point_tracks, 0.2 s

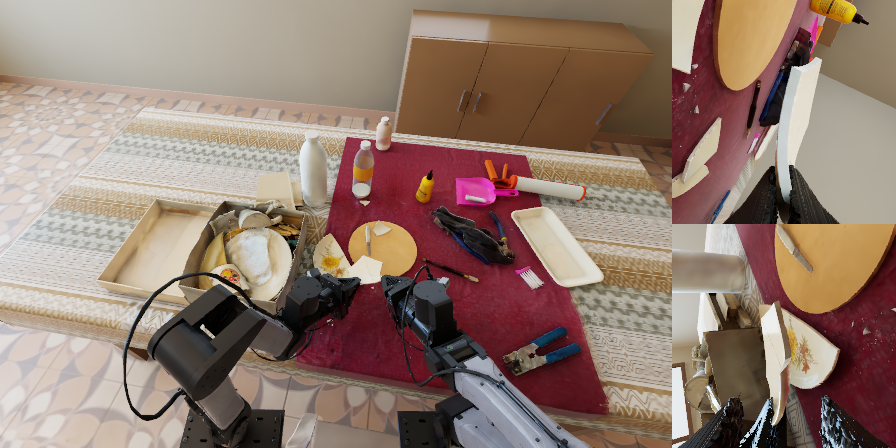R 124 146 773, -35 -35 87, 29 84 45, 41. L 50 145 812, 72 -33 61, -5 -90 -43, 7. Camera 820, 1 -63 -78
0: (416.3, 315.2, 0.668)
1: (385.0, 275.6, 0.759)
2: (390.5, 294.8, 0.786)
10: (320.2, 304.9, 0.739)
11: (355.9, 277.2, 0.806)
12: (356.2, 286.2, 0.818)

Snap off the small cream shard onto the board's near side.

0: (416.7, 317.3, 0.669)
1: (385.3, 276.5, 0.757)
2: (390.4, 295.7, 0.786)
10: (320.2, 304.8, 0.739)
11: (355.9, 278.4, 0.808)
12: (356.2, 285.0, 0.816)
